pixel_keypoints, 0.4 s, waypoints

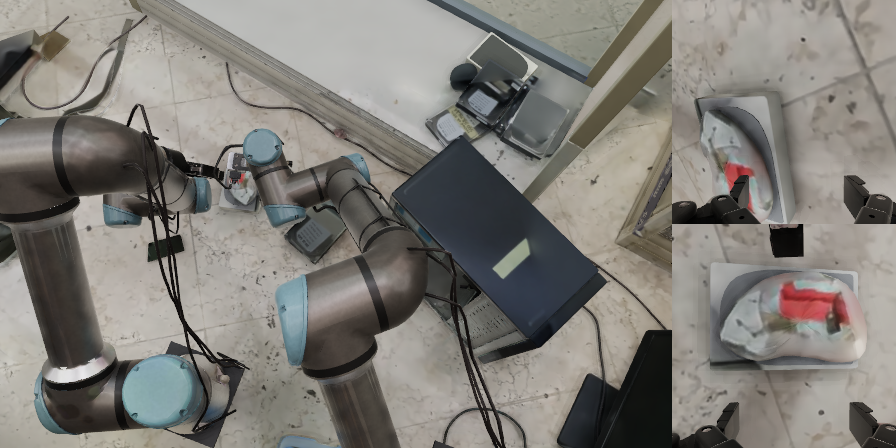R -155 -105 1472, -3 15 99, 13 -98 15, 87. L -314 -123 1490, 52 9 85, -85 -11 52, 78. Camera 1436, 0 -30 -96

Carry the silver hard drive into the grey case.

R434420504434469504441406504 L339414500360425501390429499
